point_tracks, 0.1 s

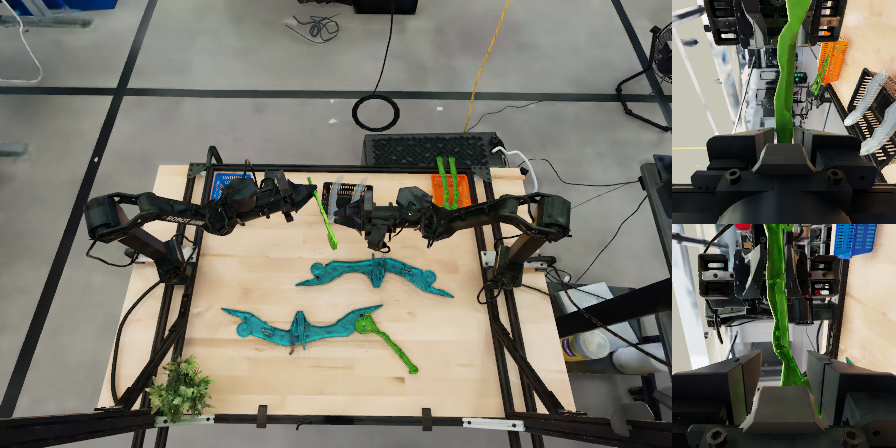R 6 -18 910, -100 1 8, 7 42 91, 34. L -60 -86 938, 93 -30 19, -5 42 90, 17. Camera 1035, 1 -42 -91
0: (386.8, 216.6, 0.901)
1: (337.8, 212.1, 0.886)
2: (339.2, 221.5, 0.935)
10: (267.8, 204.1, 0.915)
11: (312.9, 194.2, 0.955)
12: (312.8, 186.8, 0.921)

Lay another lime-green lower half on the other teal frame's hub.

0: (385.5, 215.1, 0.904)
1: (336.9, 209.6, 0.885)
2: (337.8, 219.2, 0.936)
10: (269.5, 204.7, 0.916)
11: (314.7, 193.4, 0.946)
12: (314.6, 189.4, 0.928)
